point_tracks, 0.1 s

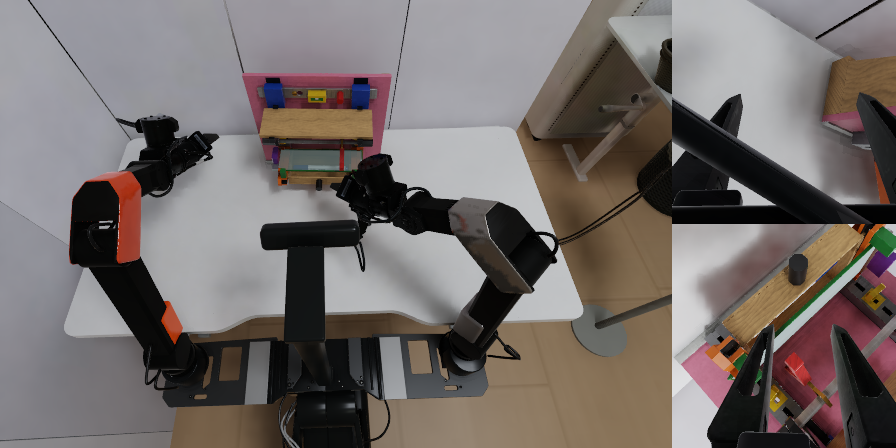R 7 -83 828, -57 -26 78, -71 -33 -62, 36. L -337 -206 904, 18 -44 88, 79 -47 -40, 73. Camera 806, -1 -49 -87
0: (371.8, 199.3, 0.734)
1: (347.2, 193.6, 0.845)
2: (330.7, 184.6, 0.810)
10: (179.5, 157.3, 0.798)
11: (217.9, 134.5, 0.885)
12: (194.8, 154.5, 0.922)

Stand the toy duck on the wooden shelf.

0: (371.8, 199.2, 0.734)
1: (347.4, 193.6, 0.845)
2: (330.6, 184.4, 0.810)
10: (183.5, 161.5, 0.801)
11: (208.1, 136.1, 0.898)
12: (178.5, 154.6, 0.909)
